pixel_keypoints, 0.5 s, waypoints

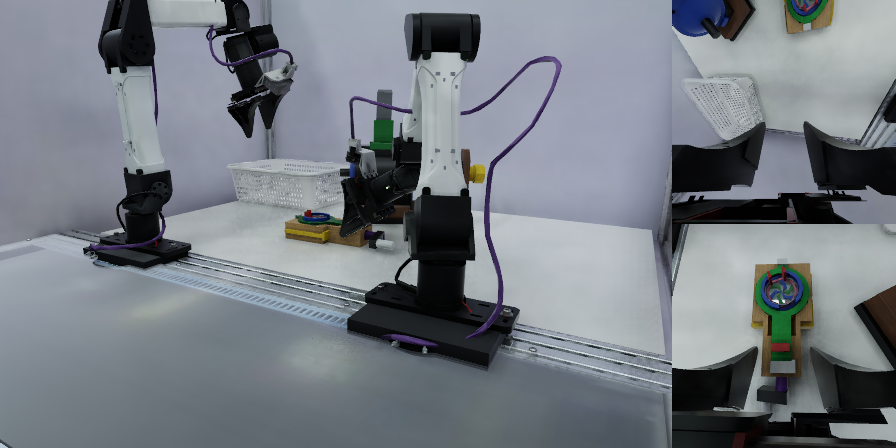R 38 2 1040, -75 38 53, 50 -20 84, 83. L -180 -228 1129, 35 90 27, -59 44 -68, 61. Camera 284, 0 -97 -23

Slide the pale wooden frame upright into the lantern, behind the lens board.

R557478508500519507524501511 L404282499411365498437348502
